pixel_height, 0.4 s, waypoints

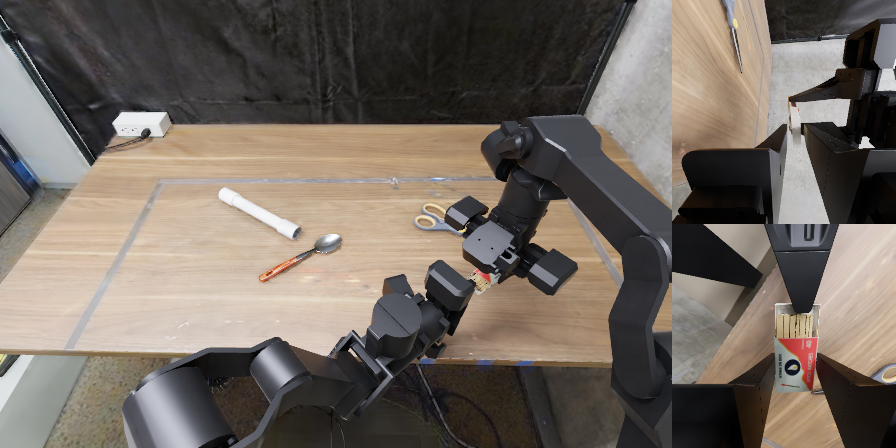R 245 493 353, 0 100 -3, -61 3 79, 32. L 198 498 321, 79 5 62, 4 -100 3, 16. Camera 632, -1 73 68, 100 2 0

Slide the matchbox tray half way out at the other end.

R493270139500500500493 L466291134500500500498
